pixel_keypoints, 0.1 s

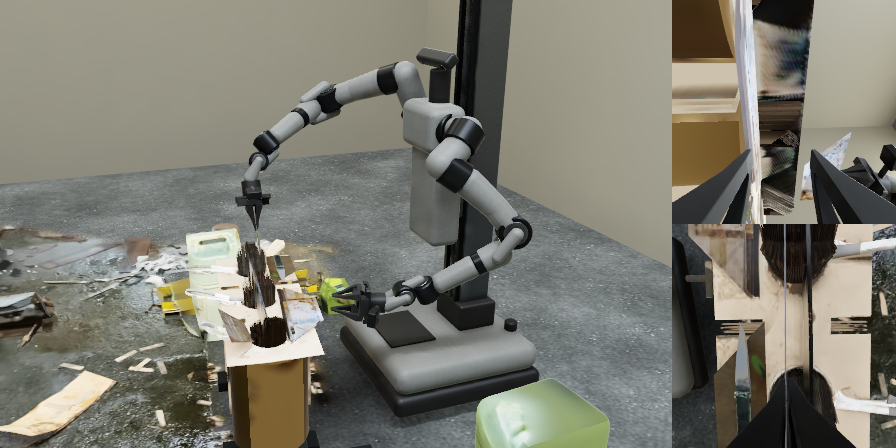R -234 8 1972, 12 99 -3, -98 11 -17, 2. L -2 212 1826, -99 -3 -14, 7 -94 -34, 38. Camera 854, 0 -94 -34

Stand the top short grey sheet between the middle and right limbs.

R415448501421507501417508502 L543620500499606499499638501
